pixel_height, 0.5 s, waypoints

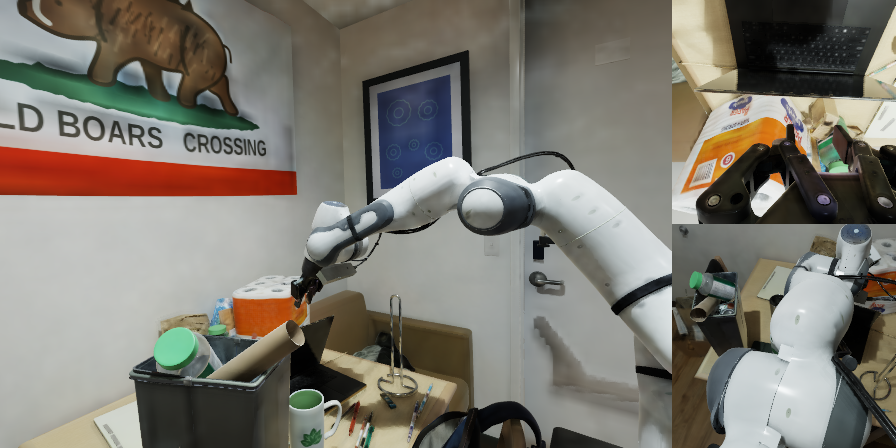R -113 293 1017, -33 89 31, -66 1 -75, 43. Camera 602, 0 5 100, 100 3 0

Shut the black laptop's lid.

R290329210502502505497
